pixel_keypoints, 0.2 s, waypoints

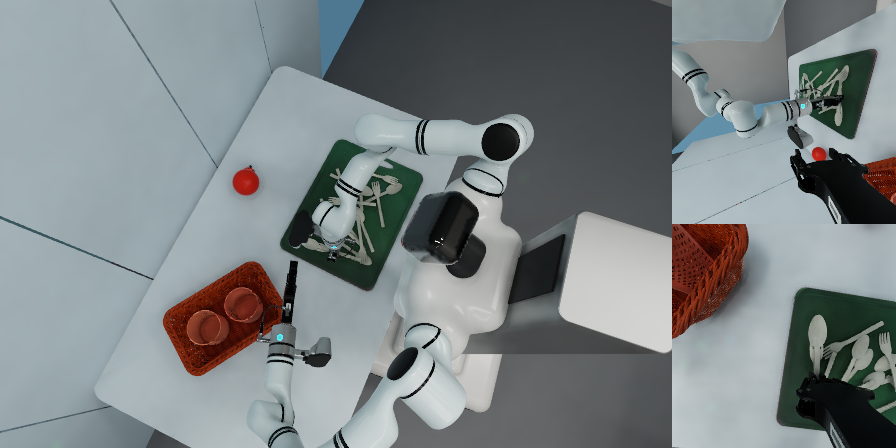R 2 84 1291, 4 31 95, 31 -91 28, 9. L -107 119 1063, 5 -83 55, -19 54 82, 62. Camera 1312, 0 -29 -96

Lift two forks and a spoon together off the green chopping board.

R507515503507537504508527502 L451643500455584500458561500
